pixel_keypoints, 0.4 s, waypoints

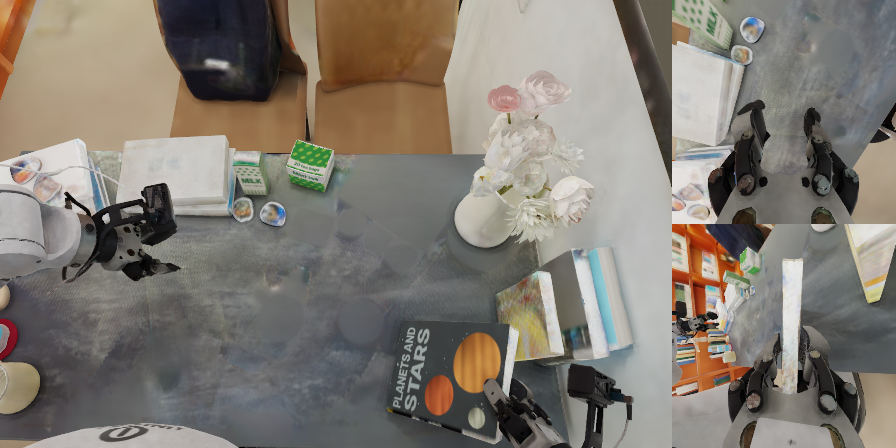R 232 238 630, -31 -47 83, 75 41 52, 25. L -288 49 744, 49 16 85, 33 87 -36, 49. Camera 871, -2 -37 -93

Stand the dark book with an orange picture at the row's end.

R730741477672653514684656485 L267530500338572499330514501
